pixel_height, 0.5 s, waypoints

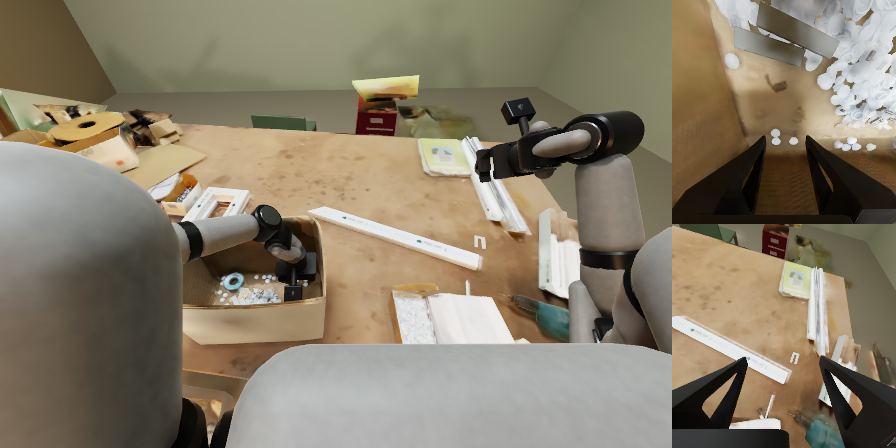R 366 315 492, 12 65 75, 98 -21 2, 89. L -102 625 383, -1 100 3, -100 0 -4, 49. Base. Camera 659, 0 72 70, 100 0 0

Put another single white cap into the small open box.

R499165345502500501500 L299282027499501499502 B499500500
